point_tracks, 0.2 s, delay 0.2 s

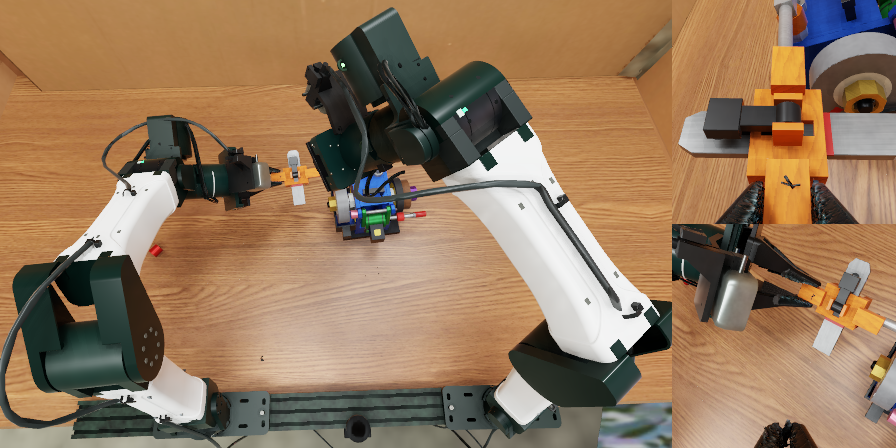R -18 -83 514, -52 6 85, 75 -45 49, 0. L -113 -84 698, 84 -11 53, 13 99 -1, 16. Camera 785, 1 -37 -93
0: (377.0, 140.4, 0.412)
1: (316.7, 165.1, 0.509)
2: (328.1, 159.7, 0.519)
10: (207.4, 181.2, 0.634)
11: (275.5, 187.7, 0.698)
12: (272.9, 168.3, 0.698)

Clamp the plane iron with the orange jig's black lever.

0: (377.2, 140.4, 0.412)
1: (316.8, 165.2, 0.509)
2: (328.1, 159.7, 0.519)
10: (209.9, 179.9, 0.637)
11: (277.4, 182.4, 0.698)
12: (276.0, 171.6, 0.699)
